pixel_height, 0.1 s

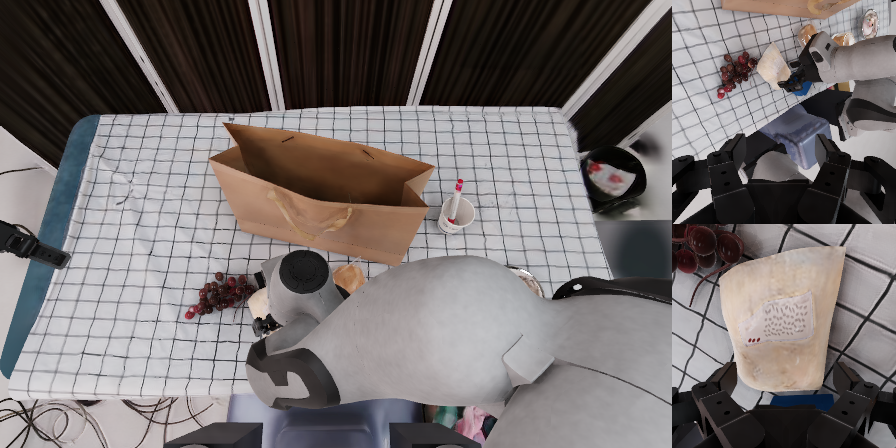R -106 811 102, -19 98 -9, 88 21 42, 85. L -373 452 140, 54 82 -19, 78 -57 -27, 61. Camera 842, 0 93 38, 100 0 0

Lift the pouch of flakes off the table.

R284322019502502493501 L047256390500500500500
